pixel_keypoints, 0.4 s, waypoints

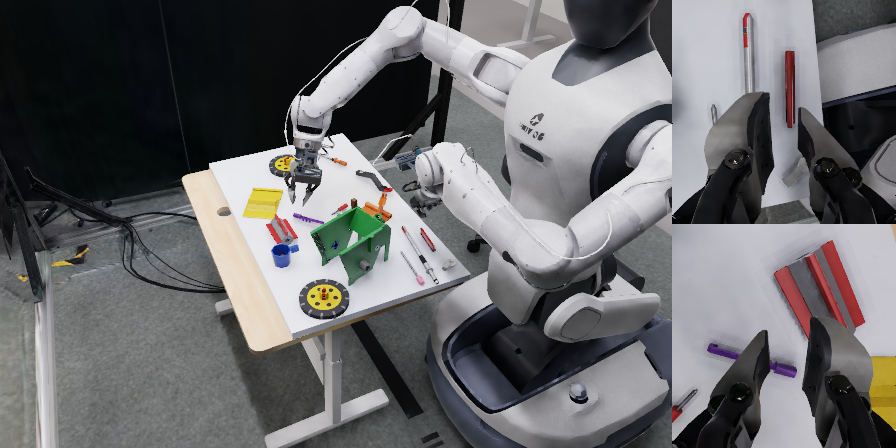R -101 -58 1442, -16 96 21, -99 -15 -8, 21. L 232 -43 1389, 0 35 94, 94 -32 12, 14. Camera 971, 0 -78 -63

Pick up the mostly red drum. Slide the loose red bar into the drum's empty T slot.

R465408490465474499454472497 L597474526594496523585501524
